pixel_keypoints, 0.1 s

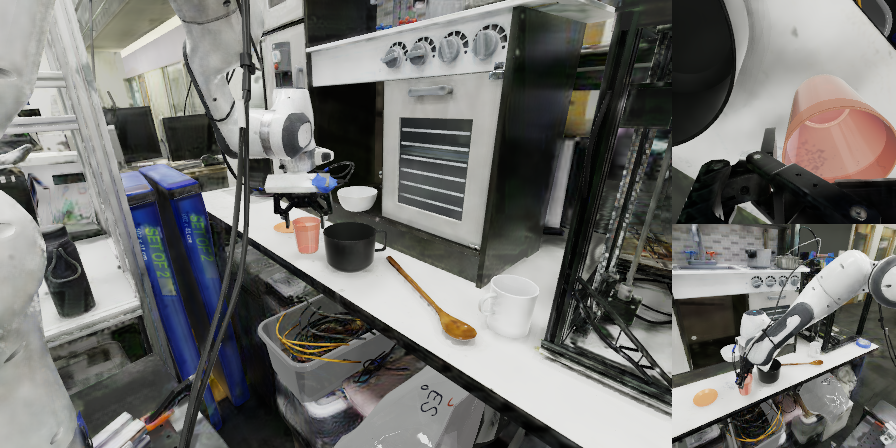R -80 9 877, 5 86 50, -99 0 10, 88. Camera 384, -3 -94 -35

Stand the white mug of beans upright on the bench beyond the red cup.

R465430477489495477451494478
